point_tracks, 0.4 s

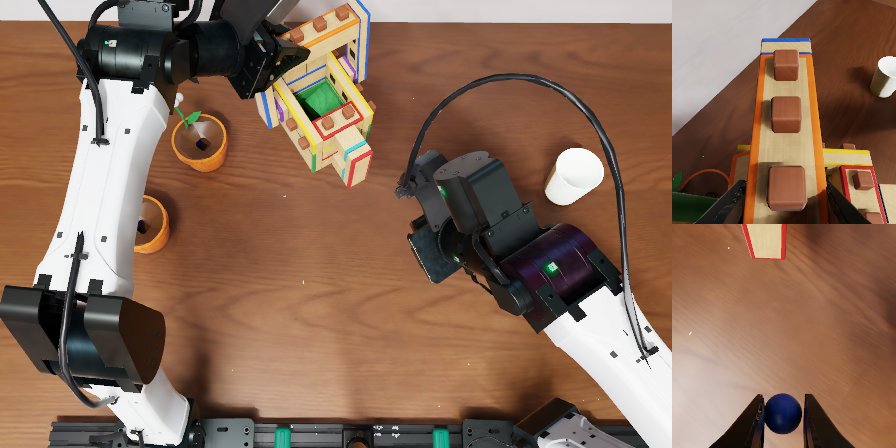R 111 2 712, -31 -15 94, 83 -53 18, 17. L -51 -215 681, 74 -23 63, 53 78 -33, 31. Camera 901, 0 -34 -94
0: (474.7, 242.9, 0.599)
1: (411.9, 233.4, 0.709)
2: (435.6, 217.8, 0.716)
10: (206.1, 49.5, 0.605)
11: (304.4, 60.9, 0.673)
12: (283.3, 32.1, 0.690)

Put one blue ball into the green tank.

0: (458.2, 178.4, 0.580)
1: (387.6, 151.5, 0.675)
2: (411.9, 137.6, 0.681)
10: (231.4, 32.4, 0.610)
11: (319.6, 35.0, 0.683)
12: (311.2, 23.7, 0.689)
